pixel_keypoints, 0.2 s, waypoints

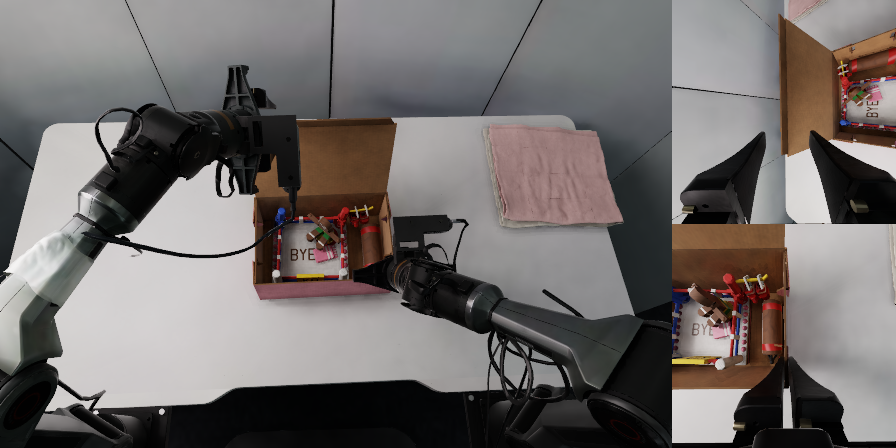R 105 76 804, -6 -1 100, 100 -4 6, 5. L -98 -138 660, 30 -25 92, 3 97 25, 55. Camera 859, 3 -41 -91

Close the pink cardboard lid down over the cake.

R574577500553565500565564500 L393366511437393508433321510
